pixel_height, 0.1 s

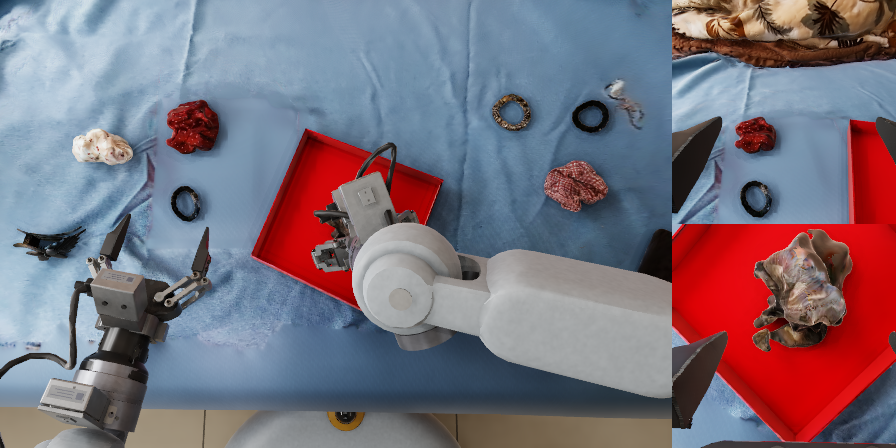R 16 744 130, -12 95 30, 93 0 37, 98. L -219 633 125, 17 27 95, 98 1 -18, 98. Camera 856, -2 98 19, 100 2 0

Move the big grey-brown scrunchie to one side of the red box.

R358232106500500500500
